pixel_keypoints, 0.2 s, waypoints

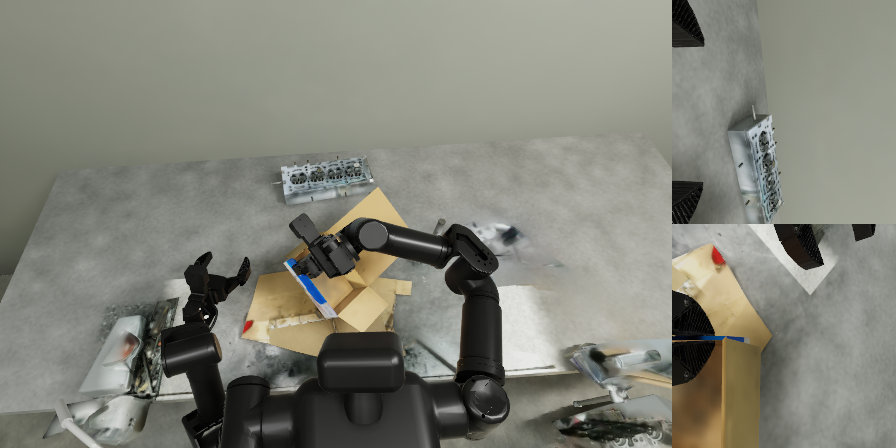R -111 126 1110, -47 22 85, 67 -55 51, 3. L -318 91 1141, 17 -65 74, 99 13 -11, 105. Camera 1244, -3 -55 -83

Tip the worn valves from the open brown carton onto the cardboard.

R486581459463583464467580460
